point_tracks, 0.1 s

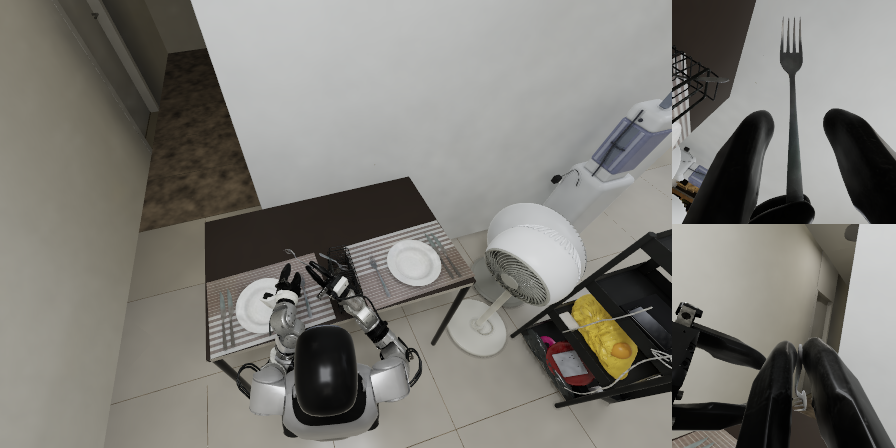R -72 123 855, -74 -67 -7, 61 -72 33, 2. L -131 142 892, 4 -63 78, -53 -67 -51, 30. Camera 1061, -3 -62 -79
0: (341.8, 293.8, 0.863)
1: (308.6, 269.7, 0.851)
2: (313.5, 263.8, 0.858)
10: (285.7, 304.5, 0.798)
11: (287.4, 266.1, 0.879)
12: (297.4, 275.9, 0.905)

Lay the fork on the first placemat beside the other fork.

0: (340.6, 294.8, 0.864)
1: (307.4, 270.7, 0.852)
2: (311.8, 265.4, 0.859)
10: (285.9, 304.2, 0.800)
11: (287.7, 265.8, 0.880)
12: (297.8, 275.9, 0.906)
